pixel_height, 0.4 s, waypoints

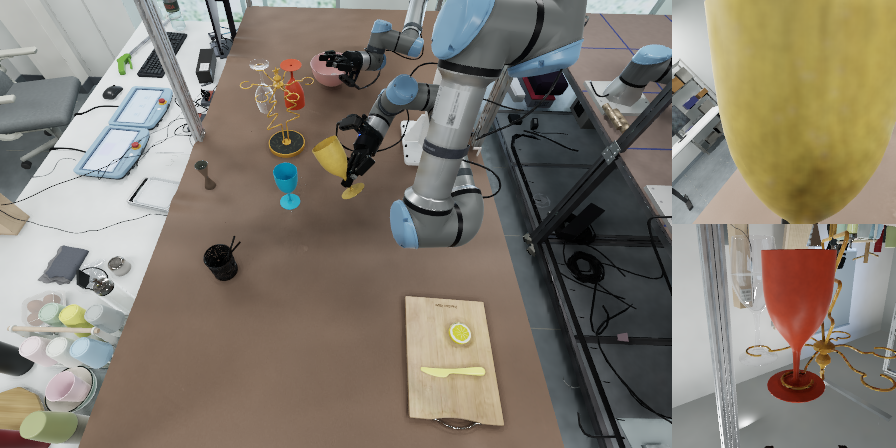R -38 754 1274, -75 -33 -57, 60 1 -80, 46. L 37 778 675, -45 34 -83, -56 62 55, 14. Camera 1021, 1 83 56, 100 -1 0

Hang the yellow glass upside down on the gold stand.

R325061267500500499501 L334145252470573480486
